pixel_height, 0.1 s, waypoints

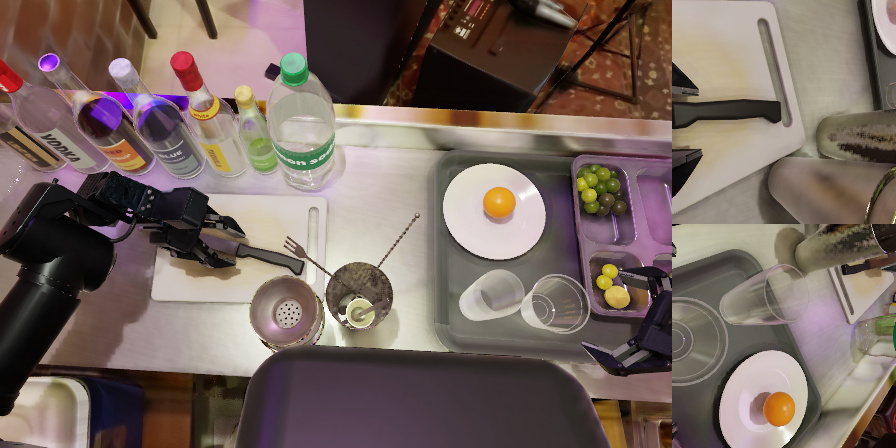R 354 664 83, -56 73 39, 56 0 83, 107. L -172 755 193, 65 74 -18, -26 0 -97, 41. Camera 810, 0 96 29, 100 0 0

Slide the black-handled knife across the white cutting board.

R593309146500500500495 L235247047500500500499
